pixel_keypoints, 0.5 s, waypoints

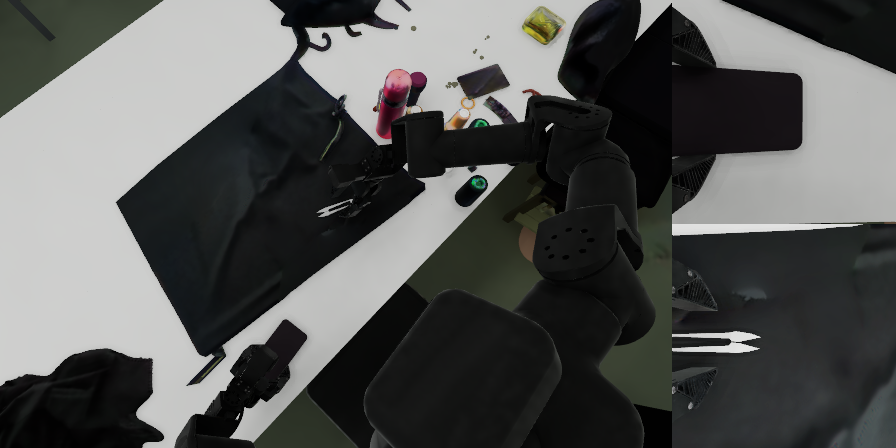R 7 -58 1004, -46 42 78, -39 -89 25, 53. L -159 340 932, 25 -9 96, 80 58 -15, 79. Camera 994, 0 -26 -97

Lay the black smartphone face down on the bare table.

R525435500507484501498453499 L415735501456722498420677502
